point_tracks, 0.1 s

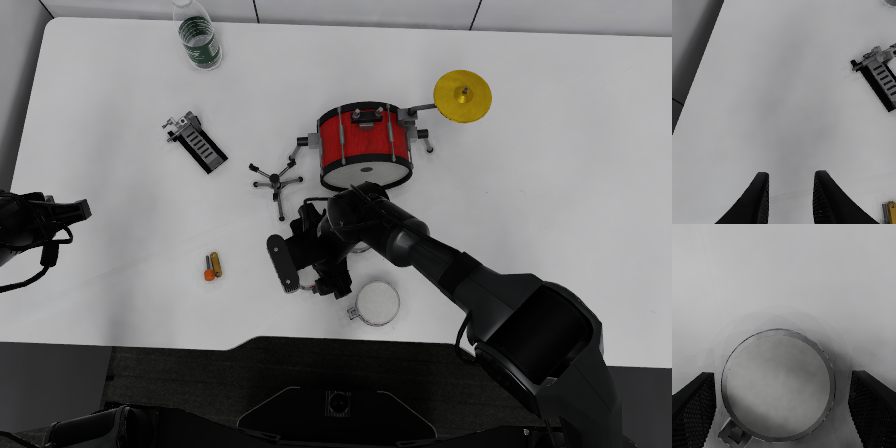R -40 66 836, -31 38 87, -41 -88 24, 70. L -360 -17 636, -13 -27 95, 97 -22 7, 22. Camera 864, 0 -27 -96
0: (333.7, 238.6, 0.731)
1: (321.8, 291.7, 0.825)
2: (299.2, 240.3, 0.846)
10: (-14.8, 239.3, 0.521)
11: (52.9, 205.6, 0.637)
12: (17.6, 213.2, 0.634)

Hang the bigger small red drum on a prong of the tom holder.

0: (354.5, 239.9, 0.703)
1: (338.3, 299.2, 0.794)
2: (316.6, 234.1, 0.822)
10: (-14.9, 239.3, 0.521)
11: (53.2, 205.5, 0.637)
12: (17.4, 213.3, 0.634)
